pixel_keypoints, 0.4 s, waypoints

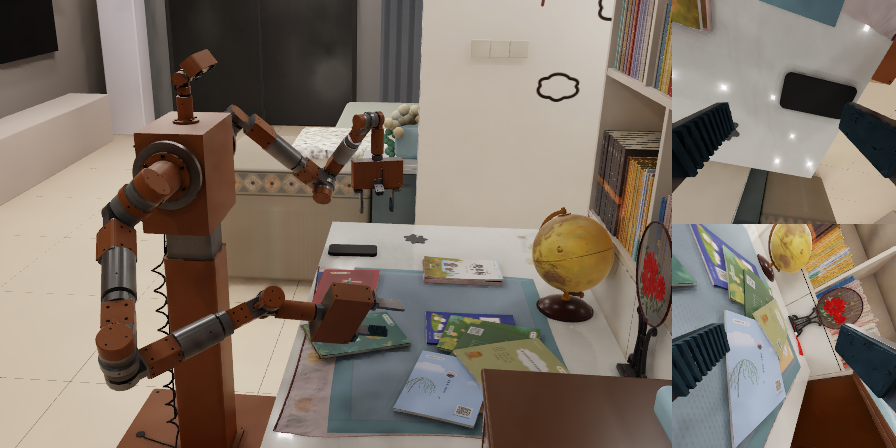R 117 208 1543, 93 13 34, 34 -66 -67, 88. L 130 -52 2253, 1 94 34, -99 6 -14, 88. Base. Head 0 52. Camera 877, 0 -94 -34

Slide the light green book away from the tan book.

R538630481585648479602629460 L541422500525477500556475500 B500500500 E500499
